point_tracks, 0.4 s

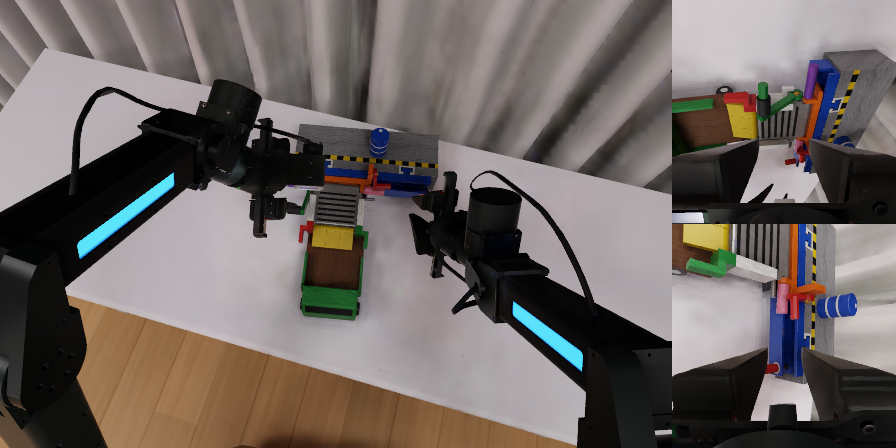R 129 -26 730, -38 -39 84, 5 -91 -41, 28. L -70 -54 698, 45 16 88, 4 -99 16, 44. Camera 763, 0 -39 -92
0: (459.0, 239.2, 0.630)
1: (412.8, 221.7, 0.740)
2: (416.4, 194.4, 0.720)
10: (243.3, 168.9, 0.593)
11: (292.6, 169.9, 0.703)
12: (290.2, 209.4, 0.693)

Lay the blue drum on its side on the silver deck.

0: (512.0, 285.0, 0.562)
1: (469.1, 255.5, 0.680)
2: (471.5, 226.8, 0.658)
10: (260.9, 135.8, 0.651)
11: (327.2, 129.5, 0.726)
12: (332.3, 165.6, 0.708)
